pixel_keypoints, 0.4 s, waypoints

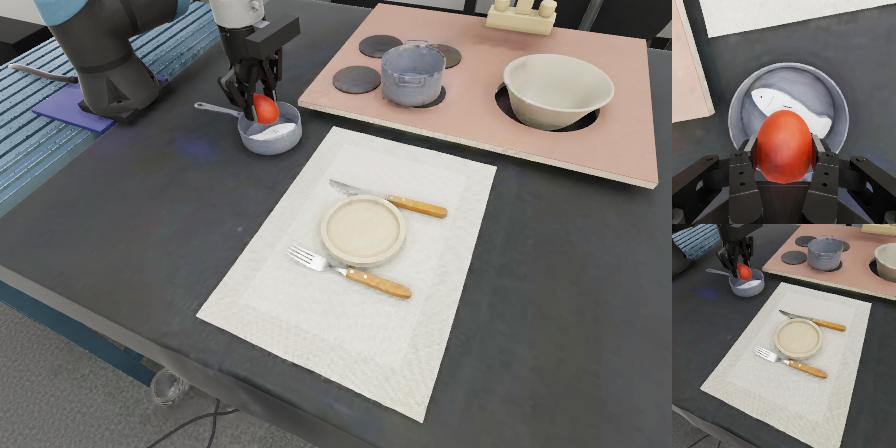R -138 -218 687, 4 61 79, -57 67 -48, 44. Camera 466, -5 -61 -79

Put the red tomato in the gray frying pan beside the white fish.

R412235512432324498421337523
